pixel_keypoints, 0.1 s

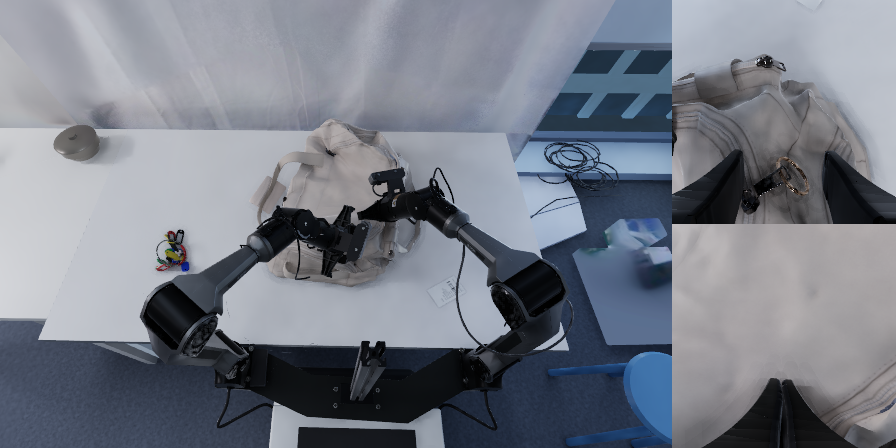R 105 -33 940, -35 7 93, 91 -21 36, 0. L 45 56 855, 57 26 78, -33 94 -8, 44. Camera 945, -1 -51 -86

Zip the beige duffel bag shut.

R565473493538483494544481494 L483508466510548470520504470
